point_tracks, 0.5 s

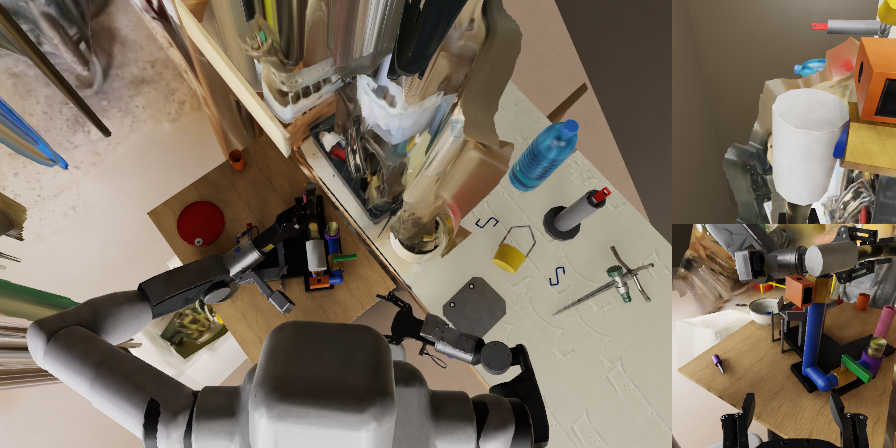R 86 195 1147, -90 -27 35, 37 -88 28, 70. L -52 -33 1115, 80 -59 -5, 26 27 93, 20. Camera 1223, 1 -30 -95
0: (429.9, 334.3, 1.106)
1: (368.6, 335.0, 1.135)
2: (383.5, 295.6, 1.160)
10: (265.1, 242.2, 1.121)
11: (313.9, 210.7, 1.133)
12: (308.1, 205.1, 1.096)

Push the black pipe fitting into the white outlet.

0: (430.0, 334.3, 1.106)
1: (368.6, 335.0, 1.134)
2: (383.5, 295.6, 1.160)
10: (265.6, 246.6, 1.118)
11: (313.2, 213.7, 1.121)
12: (310.3, 210.9, 1.102)
